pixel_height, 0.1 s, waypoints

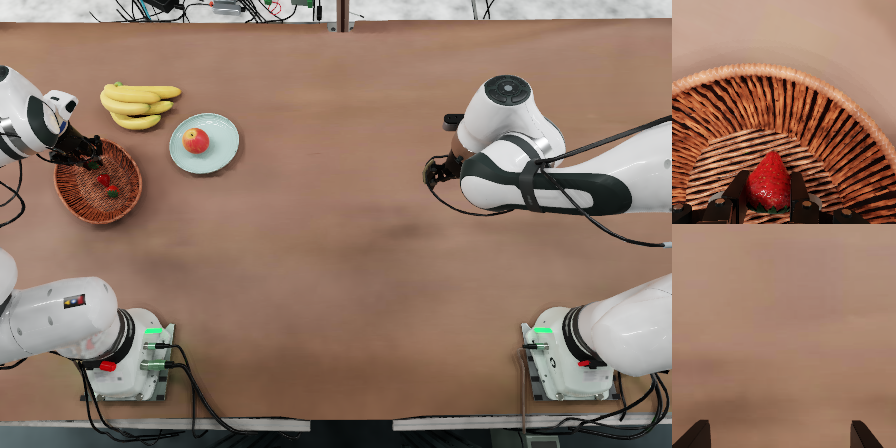R 265 872 416, 1 100 0, 100 -1 1, 89. L -694 995 552, 0 100 1, 91 -1 41, 30. Camera 1024, -1 94 35, 100 1 0

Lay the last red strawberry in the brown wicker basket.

R450187152499500500499 L093164030499500500471
